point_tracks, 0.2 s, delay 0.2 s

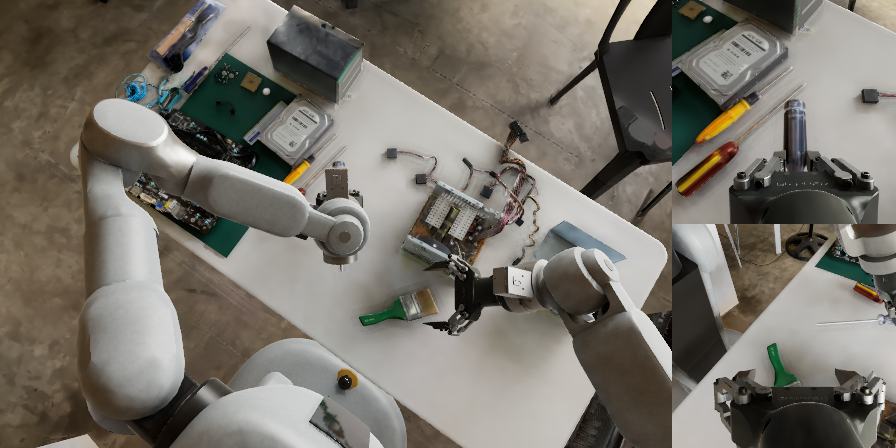R 162 134 994, -64 16 75, 6 -97 26, 95. L 8 -70 1165, 1 -26 96, 100 -5 -2, 23. Camera 1148, 0 -26 -97
0: (478.6, 292.5, 0.904)
1: (423.7, 328.5, 0.980)
2: (424.5, 266.2, 1.009)
10: (339.4, 204.5, 1.049)
11: (349.6, 191.3, 1.165)
12: (329.5, 192.3, 1.166)

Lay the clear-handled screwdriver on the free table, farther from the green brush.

0: (478.6, 292.5, 0.904)
1: (423.7, 328.4, 0.980)
2: (424.5, 266.2, 1.009)
10: (339.2, 204.2, 1.032)
11: (344.4, 191.1, 1.147)
12: (335.0, 191.6, 1.148)
